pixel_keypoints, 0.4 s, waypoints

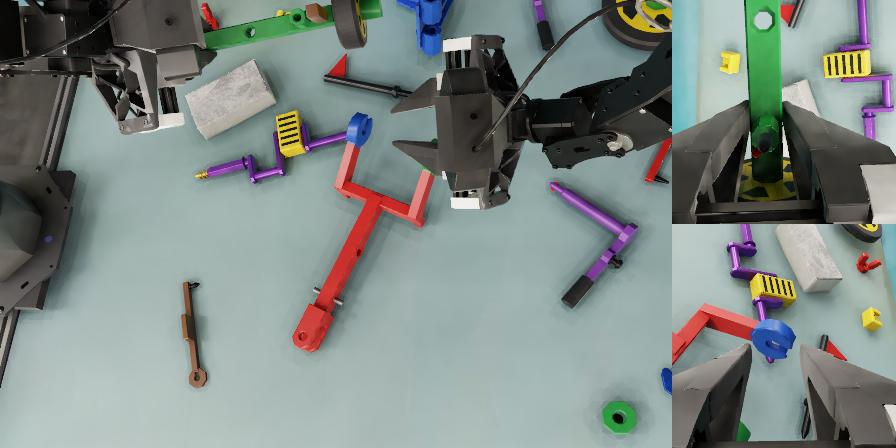R 69 -95 659, -73 -6 68, -9 -98 -18, 26. L -129 -167 629, 51 -21 84, 17 98 13, 15. Camera 707, -27 -36 -89

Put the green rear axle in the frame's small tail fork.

R682347500572390500568320500 L256310503371340493368308499
